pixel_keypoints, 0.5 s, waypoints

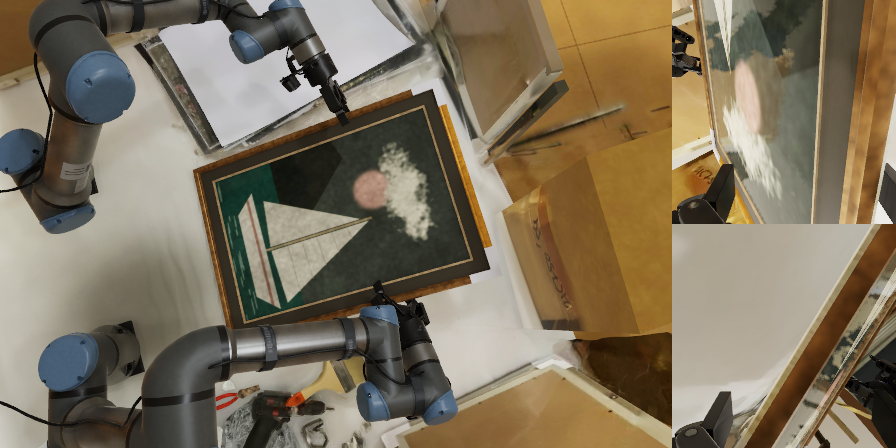R 129 146 1171, -26 -73 63, -79 -22 -58, 86. L 30 -253 1228, 49 84 25, 12 -34 93, 86. Camera 1315, 0 -19 -98

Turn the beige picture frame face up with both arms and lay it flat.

R571649512570596516541580524 L493293509515350517515365526
